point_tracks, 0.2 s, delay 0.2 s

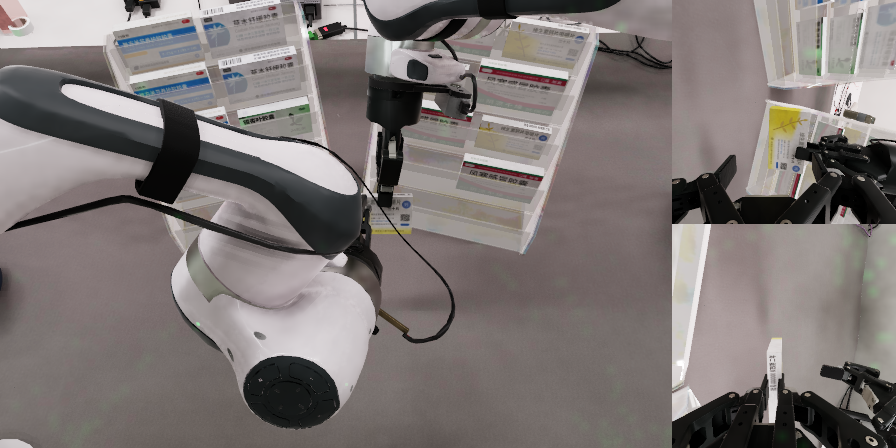R 72 -40 715, -6 91 41, -4 41 -91, 13. L 44 21 669, 22 -29 93, -9 -96 -28, 89. Camera 799, -4 -52 -86
0: (392.8, 116.6, 0.665)
1: (383.6, 193.1, 0.730)
2: (384.7, 201.0, 0.699)
10: (351.2, 272.2, 0.557)
11: (364.6, 201.4, 0.653)
12: (370.4, 274.8, 0.684)

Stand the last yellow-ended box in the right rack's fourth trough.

0: (419.1, 97.1, 0.646)
1: (408.3, 161.3, 0.742)
2: (407.4, 174.4, 0.718)
10: (337.3, 251.4, 0.576)
11: (341.9, 195.1, 0.685)
12: (371.8, 263.4, 0.696)
